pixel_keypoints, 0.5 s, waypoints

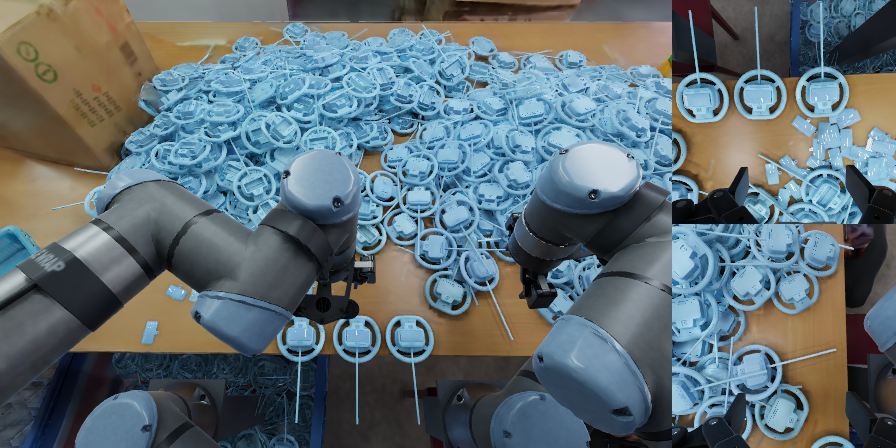R 330 87 584, 26 44 86, 1 89 -46, 87. L -11 105 574, 1 46 89, -100 -4 3, 87. Camera 762, 0 -46 -89

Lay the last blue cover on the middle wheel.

done
